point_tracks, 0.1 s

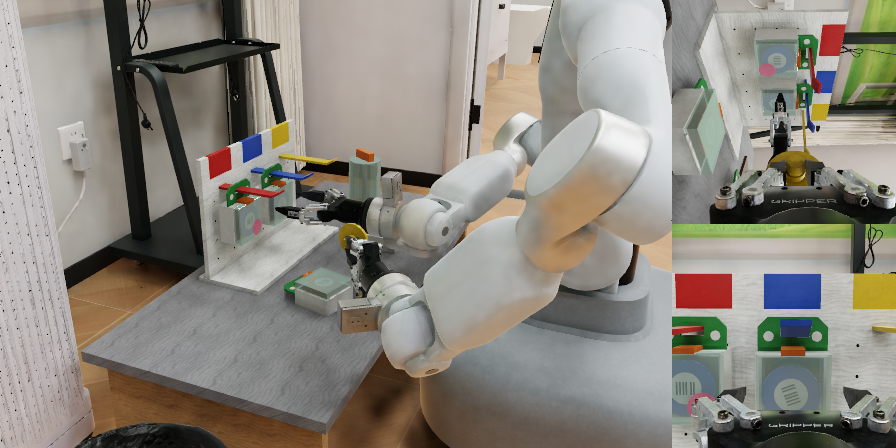R -98 -48 1374, -90 -17 41, 44 -35 83, 91. L 20 35 1128, -31 -36 88, 0 -92 -38, 19. Camera 877, 0 -92 -38
0: (341.2, 210.1, 1.325)
1: (274.4, 209.4, 1.328)
2: (301.5, 192.0, 1.420)
10: (373.2, 275.2, 1.023)
11: (347.9, 233.9, 1.121)
12: (347.8, 255.1, 1.136)

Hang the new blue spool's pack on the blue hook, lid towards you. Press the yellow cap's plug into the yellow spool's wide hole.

0: (341.7, 217.1, 1.331)
1: (275.3, 220.7, 1.335)
2: (301.9, 202.4, 1.428)
10: (373.3, 275.3, 1.023)
11: (347.8, 237.7, 1.123)
12: (347.8, 251.5, 1.133)
